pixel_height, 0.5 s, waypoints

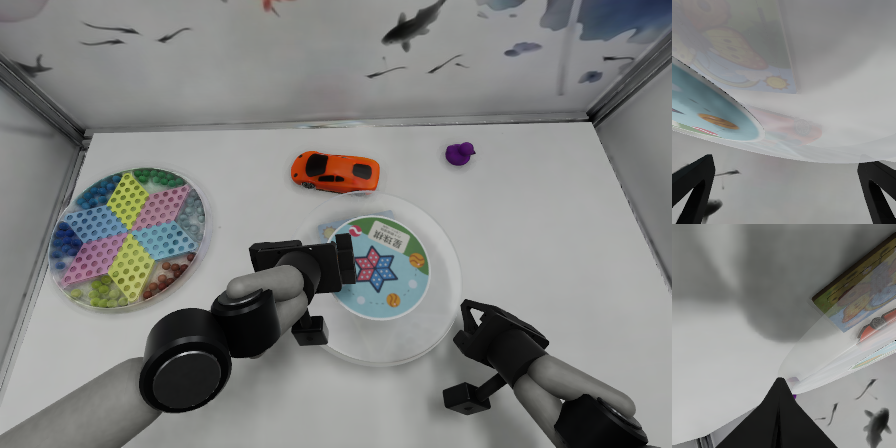R 206 475 67, -15 73 66, -85 -43 29, 0. L -30 451 154, 12 76 64, -98 20 -4, 90. Camera 551, 1 92 39, 100 -1 0

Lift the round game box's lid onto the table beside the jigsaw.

R484306080501501502500 L334248097499503500499
